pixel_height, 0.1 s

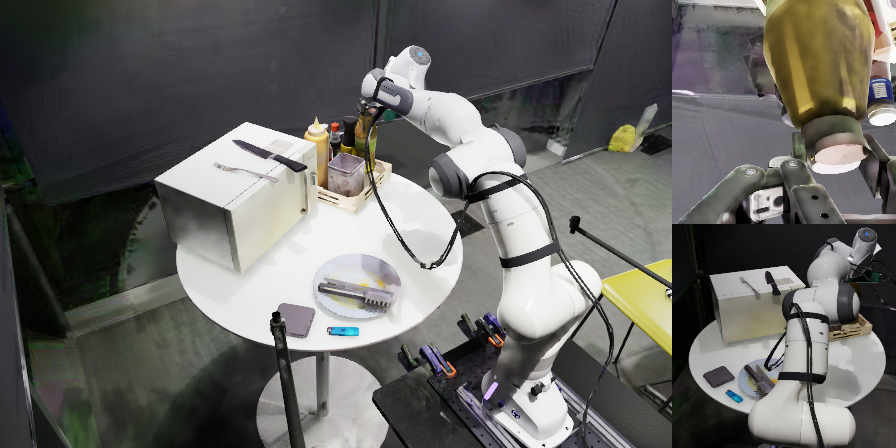R 105 737 1531, -37 75 54, -83 -1 -56, 36. Camera 1031, 0 63 78, 100 0 0

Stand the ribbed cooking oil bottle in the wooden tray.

R366116272502500500464
